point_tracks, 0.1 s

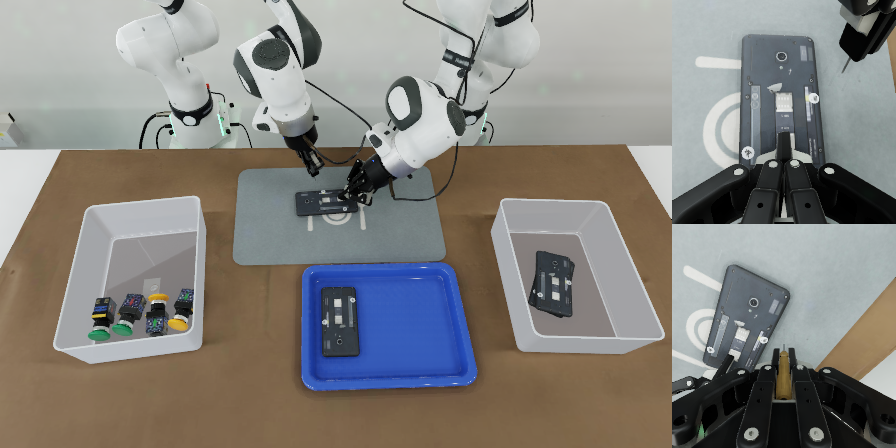R -56 -132 1057, 17 51 85, -52 -68 51, 11. L 19 -69 1068, -63 41 66, -6 -87 49, 0. Camera 853, 2 -58 -81
0: (301.1, 137.1, 0.955)
1: (316.1, 174.2, 1.049)
2: (309.8, 166.3, 1.065)
10: (377.5, 172.3, 0.989)
11: (343.5, 192.7, 1.073)
12: (344.1, 199.5, 1.063)

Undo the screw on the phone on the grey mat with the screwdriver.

0: (306.8, 140.7, 0.954)
1: (314.5, 177.7, 1.050)
2: (311.8, 171.7, 1.061)
10: (377.5, 172.3, 0.989)
11: (343.5, 192.7, 1.073)
12: (344.1, 199.6, 1.063)
